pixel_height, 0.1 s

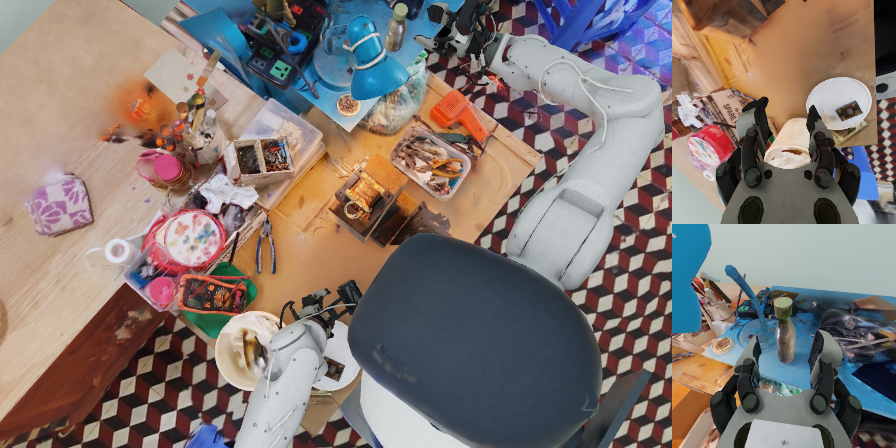R 197 1083 633, -91 5 40, 41 1 91, 71. L -26 1197 5, 18 91 37, 49 24 -84, 50. Camera 1420, 0 99 16, 100 0 0

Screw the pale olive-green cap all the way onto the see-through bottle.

done
